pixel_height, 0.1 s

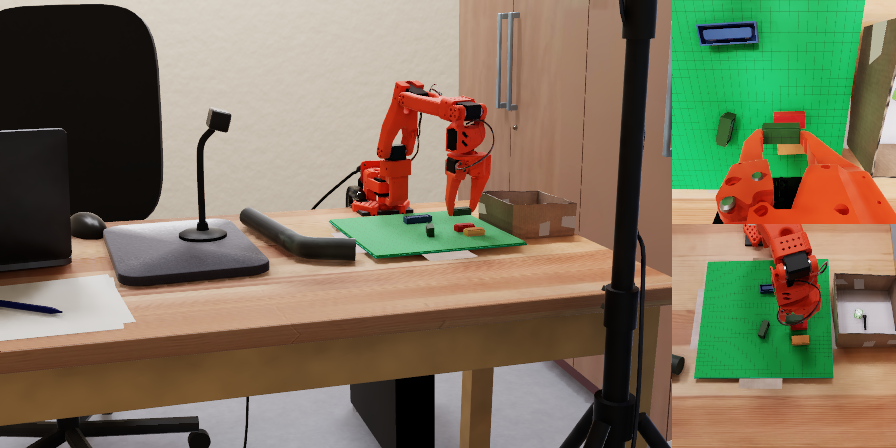R 207 309 1396, -1 100 0, 96 0 29, 30. Camera 352, 0 24 97, 100 0 0

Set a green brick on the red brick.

R466209037502500501494
